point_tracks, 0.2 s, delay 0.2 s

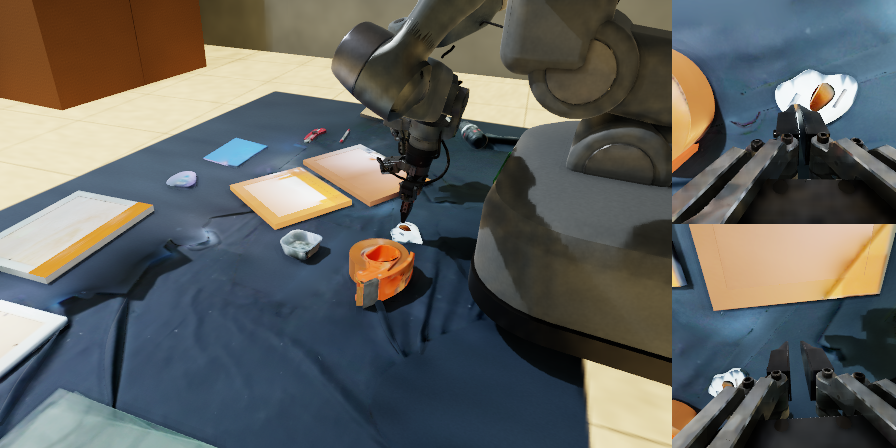R 184 -166 1297, 8 92 39, 82 -28 50, 12. L 154 -11 1134, -14 82 55, 43 -45 78, 3. Camera 610, 0 -87 -50
0: (405.4, 114.1, 1.250)
1: (401.8, 161.6, 1.289)
2: (411.0, 159.0, 1.305)
10: (415.7, 172.9, 1.067)
11: (405.3, 216.8, 1.143)
12: (402.0, 221.4, 1.125)

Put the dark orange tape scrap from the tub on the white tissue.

0: (405.4, 114.1, 1.250)
1: (401.7, 161.7, 1.289)
2: (411.3, 159.0, 1.305)
10: (427.3, 183.8, 1.085)
11: (416.3, 226.7, 1.159)
12: (413.5, 230.7, 1.143)
